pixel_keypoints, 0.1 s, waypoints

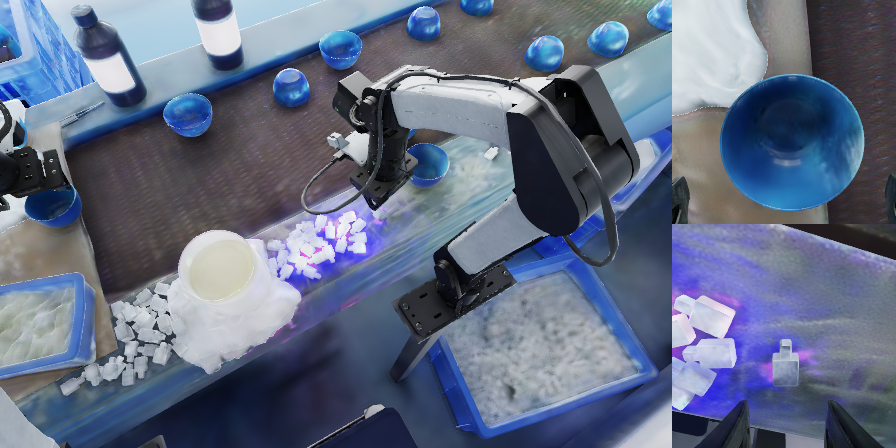R 79 -48 774, 1 49 87, 70 -63 35, 38. L -512 -51 731, -8 27 96, 93 -33 17, 98. Camera 712, 0 -49 -87

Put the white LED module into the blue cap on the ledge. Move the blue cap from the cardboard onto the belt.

R550421546534490542553464539 L169420546247443539178476539
